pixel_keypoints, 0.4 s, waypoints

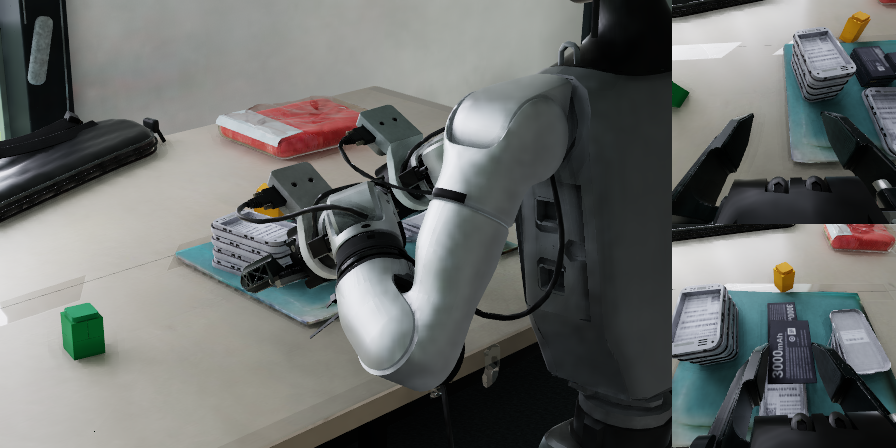R 33 -14 1368, -53 32 79, 75 -26 61, 47. L -58 48 1238, -54 28 79, 76 -24 60, 74. Camera 550, 0 -93 -37

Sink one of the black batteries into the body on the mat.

R604442487522508490559488486 L507524500481552501404590499
